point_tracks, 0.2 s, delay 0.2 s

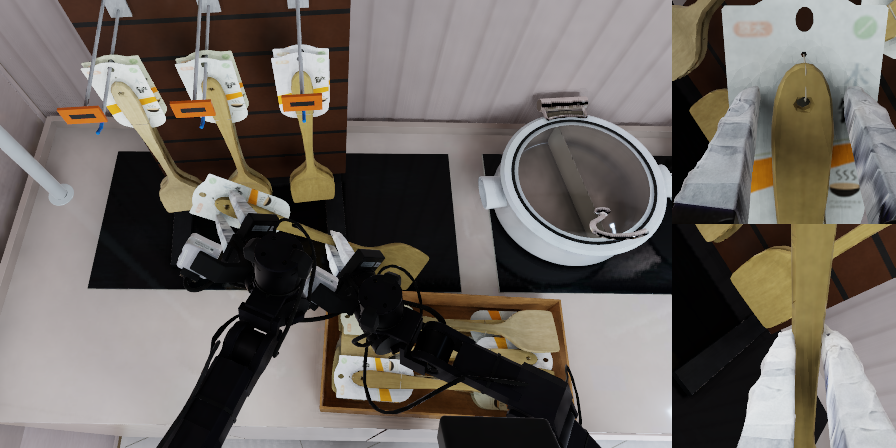R -7 32 821, -44 -69 58, 51 -72 -47, 16. L -159 -21 740, -51 -68 53, 50 -73 -46, 42. Camera 1042, 0 -42 -91
0: (367.4, 301.2, 0.752)
1: (326.3, 251.4, 0.830)
2: (337.6, 235.7, 0.813)
10: (262.7, 269.4, 0.677)
11: (235.6, 193.1, 0.725)
12: (218.5, 225.0, 0.754)

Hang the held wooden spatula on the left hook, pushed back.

0: (367.4, 301.4, 0.752)
1: (328.8, 248.1, 0.826)
2: (335.0, 239.4, 0.817)
10: (262.7, 268.7, 0.678)
11: (229.9, 203.8, 0.736)
12: (224.4, 214.0, 0.745)
